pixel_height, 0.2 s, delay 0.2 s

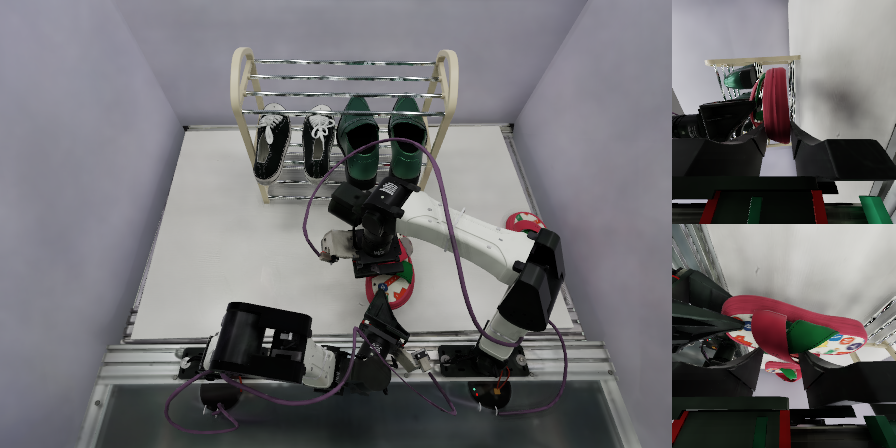R 115 700 310, 0 100 0, -13 0 99, 57. L 102 750 236, 50 9 86, -6 100 -7, 32. Camera 855, 0 86 50, 100 0 0

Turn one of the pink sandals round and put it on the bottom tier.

R387261155500501500460 L382300105500501501489
